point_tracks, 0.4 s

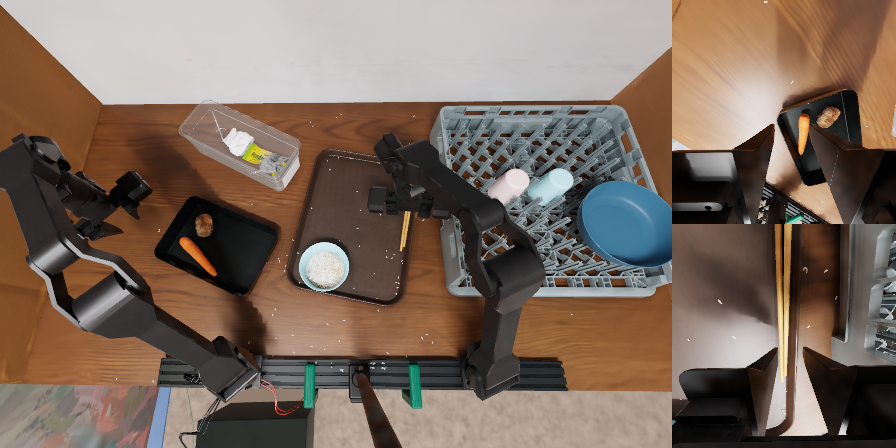R 184 -23 793, 22 36 90, 96 10 -28, 29. L -457 -2 693, 2 34 94, 69 -68 24, 39. Camera 798, -2 -35 -94
0: (408.5, 193.1, 0.685)
1: (399.5, 213.8, 0.800)
2: (419.3, 215.6, 0.786)
10: (85.1, 200.6, 0.580)
11: (138.3, 214.1, 0.699)
12: (115.5, 232.6, 0.686)

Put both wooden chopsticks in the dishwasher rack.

0: (407.7, 194.9, 0.693)
1: (398.4, 214.9, 0.808)
2: (418.1, 216.9, 0.795)
10: (85.0, 200.6, 0.580)
11: (138.3, 213.9, 0.699)
12: (115.1, 232.7, 0.685)
